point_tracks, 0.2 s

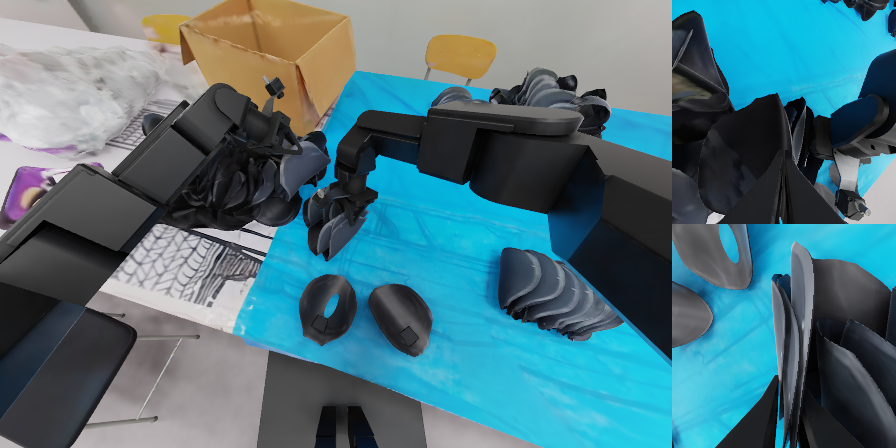R 38 -9 567, -2 81 59, -62 -47 63, 13. L -87 -168 511, 66 21 72, 70 17 -69, 2. Base. Camera 569, 0 -50 -87
0: (354.1, 175.8, 0.496)
1: (355.3, 223.5, 0.556)
2: (346.7, 217.5, 0.577)
10: (247.7, 121.9, 0.425)
11: (300.5, 149.8, 0.504)
12: (294.9, 150.3, 0.519)
base: (0.000, 0.000, 0.000)

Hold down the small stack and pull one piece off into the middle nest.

0: (354.0, 175.8, 0.496)
1: (353.6, 222.3, 0.560)
2: (348.3, 218.7, 0.573)
10: (247.3, 120.9, 0.423)
11: (300.1, 148.9, 0.503)
12: (294.9, 149.5, 0.517)
